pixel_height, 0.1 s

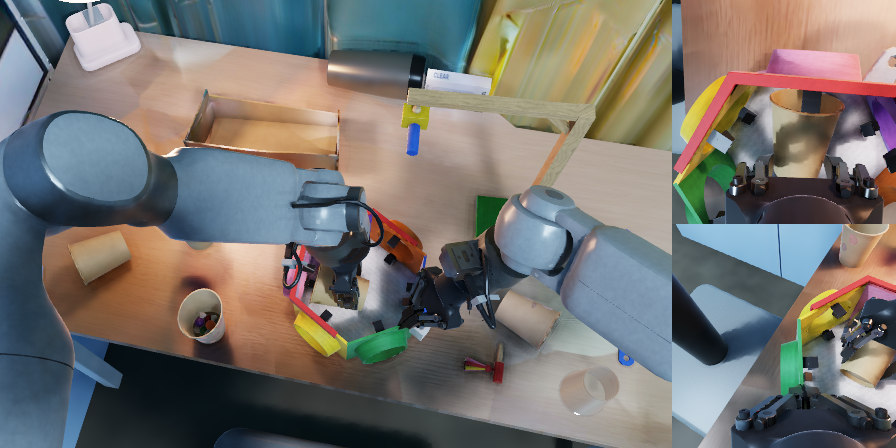R 99 992 278, -44 88 -15, -32 -1 95, 4. L 32 1053 353, 15 98 -8, 11 6 99, 56. Camera 1089, 0 91 41, 100 0 0

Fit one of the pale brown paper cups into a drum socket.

R402326097500500500496 L355291036500500500459
